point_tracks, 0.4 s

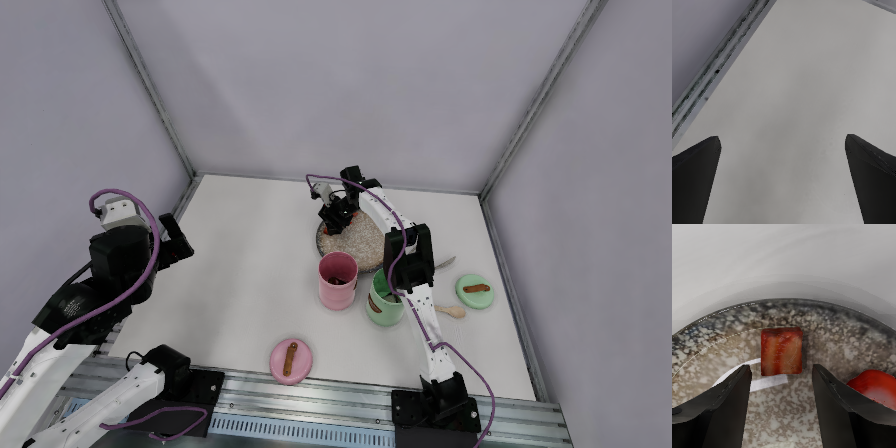R -14 8 999, -60 33 73, 35 -71 61, 45. L -385 40 646, -34 -49 80, 93 -33 19, 89. Camera 834, 2 -62 -78
0: (354.8, 213.7, 0.911)
1: (328.3, 233.3, 0.980)
2: (335.2, 219.5, 1.019)
10: (150.4, 277.5, 0.550)
11: (184.9, 233.9, 0.656)
12: (132.8, 251.0, 0.636)

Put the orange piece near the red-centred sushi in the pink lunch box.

0: (352.5, 216.3, 0.922)
1: (326.2, 235.2, 0.990)
2: (333.1, 221.1, 1.029)
10: (150.3, 277.4, 0.550)
11: (184.8, 233.8, 0.656)
12: (132.7, 250.9, 0.636)
